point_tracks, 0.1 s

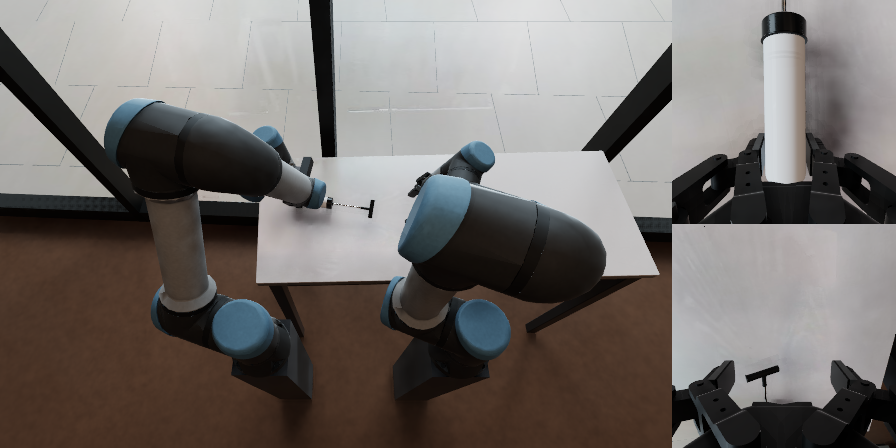R 213 -45 1110, -38 38 84, -17 87 -47, 85. L -118 -82 1245, 23 49 84, -19 87 -46, 33. Camera 1086, -2 -47 -88
0: (435.0, 189.5, 1.009)
1: (411.6, 193.2, 1.135)
2: (408.5, 224.1, 1.086)
10: (287.1, 176.3, 1.145)
11: (297.7, 205.5, 1.233)
12: (301.5, 191.7, 1.257)

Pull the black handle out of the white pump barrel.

0: (434.9, 189.5, 1.009)
1: (411.5, 193.2, 1.135)
2: (408.4, 224.1, 1.086)
10: (286.6, 176.9, 1.149)
11: (298.4, 201.4, 1.246)
12: (299.9, 196.2, 1.255)
